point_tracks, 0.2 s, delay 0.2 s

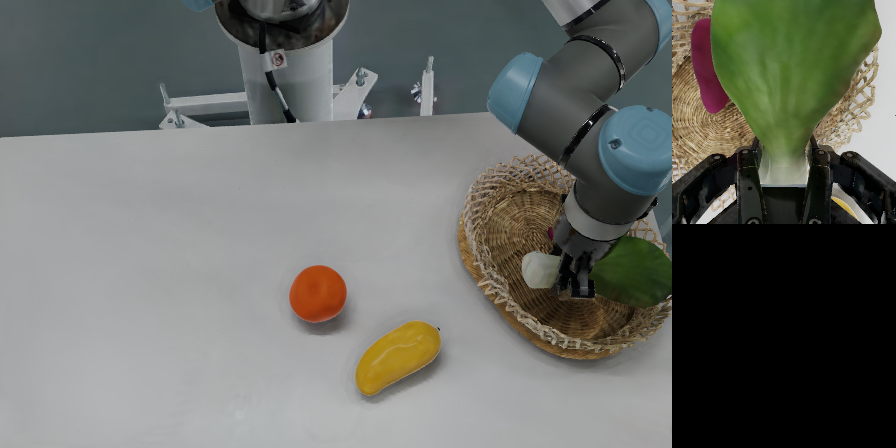R 291 64 964, 0 47 88, -6 88 -47, 44. Camera 973, 0 -46 -89
0: (586.3, 230.8, 0.857)
1: (556.7, 250.7, 0.979)
2: (560.5, 295.8, 0.949)

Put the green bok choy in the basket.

0: (578.1, 243.4, 0.886)
1: (551.4, 274.6, 0.998)
2: (552.7, 291.2, 0.987)
